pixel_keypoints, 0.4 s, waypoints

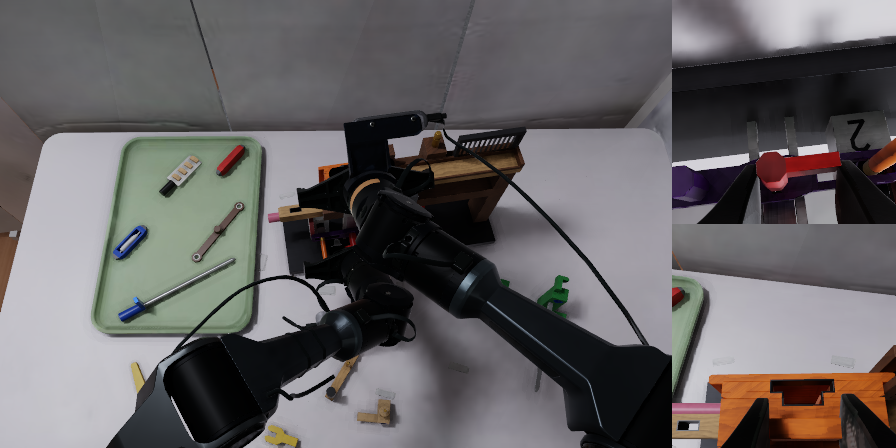R 27 -68 708, -12 -35 93, 99 -15 7, 30. L 21 37 866, -18 -34 92, -98 9 -15, 33. Camera 864, 0 -41 -91

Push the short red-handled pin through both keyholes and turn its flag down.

R537464500513425502527421498 L530583500492538499534531502
